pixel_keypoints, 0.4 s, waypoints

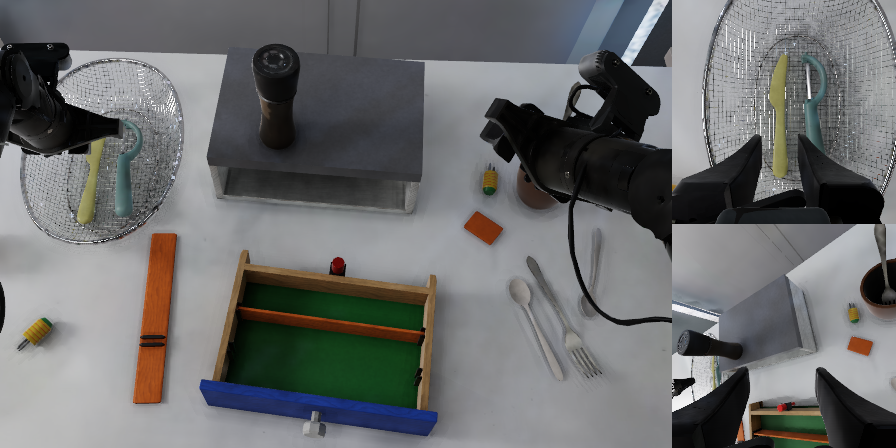R 181 -80 710, -34 -24 91, 77 48 42, 54. L -341 -103 899, -3 17 99, 100 1 3, 30. Camera 861, 3 -48 -87

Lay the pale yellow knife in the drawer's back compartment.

R755413500652354500700412500 L229387613278421599239422598
